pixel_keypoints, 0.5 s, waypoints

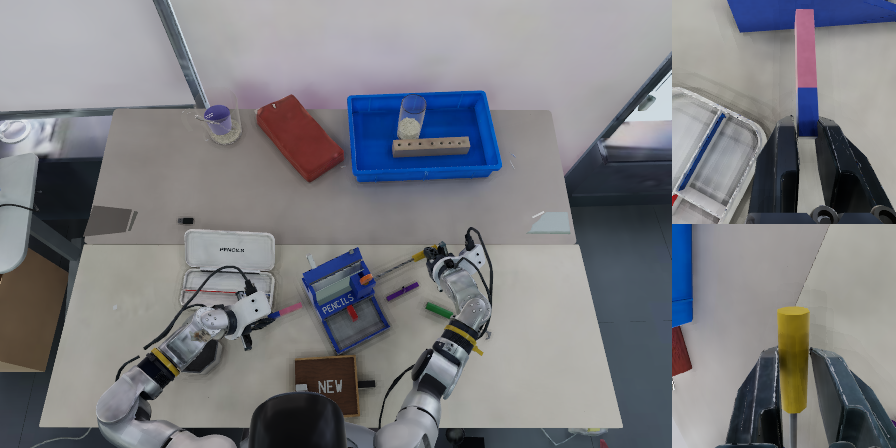R 209 67 1061, -19 -32 93, 32 87 37, 16. L -137 197 997, 62 5 78, 39 85 -36, 10. Camera 1039, 0 -42 -91

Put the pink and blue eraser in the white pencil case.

R614578500591538503593550497 L370600510412608518411595513
